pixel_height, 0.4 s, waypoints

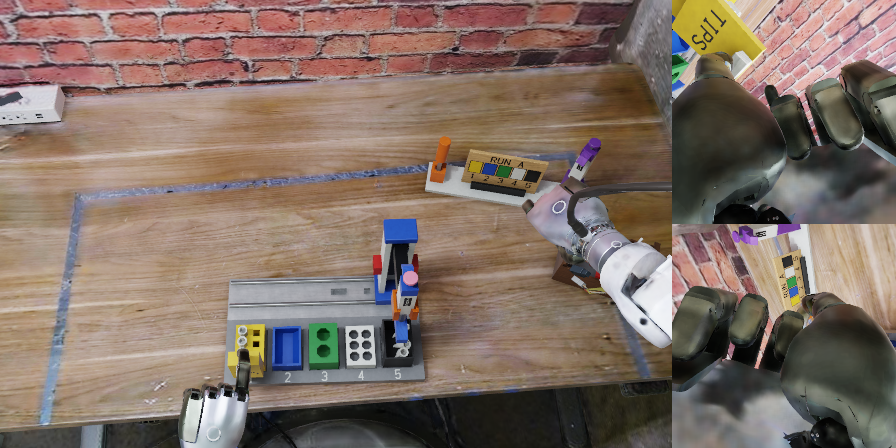R 327 865 491, 22 91 35, 42 24 -88, 0, tips 6 -157 237, 5 -161 238, 12 -136 156, 36 -137 149, 50 -146 133. L -151 1002 311, -3 55 83, -1 -83 55, 45, tips -44 144 230, -43 201 228, -16 150 130, 6 152 125, 21 164 111. Camera 1134, 0 87 50, 100 0 0

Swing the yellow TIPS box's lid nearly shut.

R551228270500500500500t500500500i500500500l500500500 L238352150501500500499t500500500i500500500l500500500
